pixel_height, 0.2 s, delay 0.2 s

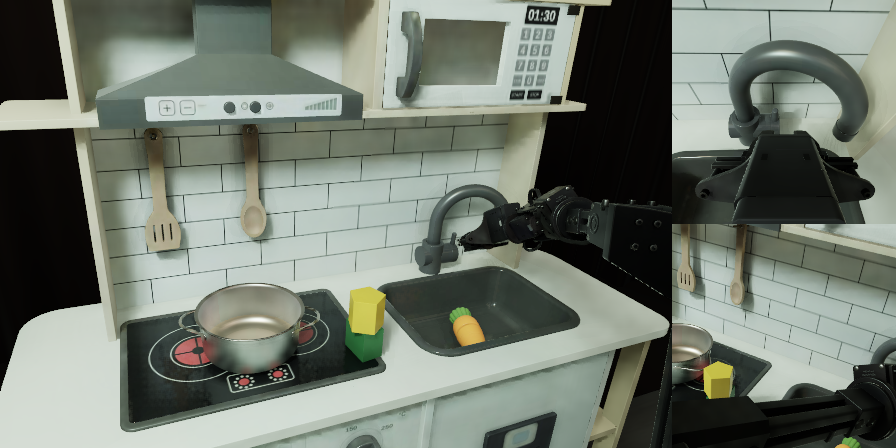R 218 295 674, -27 55 79, 94 -2 34, 18. Camera 358, 1 38 93, 100 -4 0

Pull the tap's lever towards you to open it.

R467236067503499501499
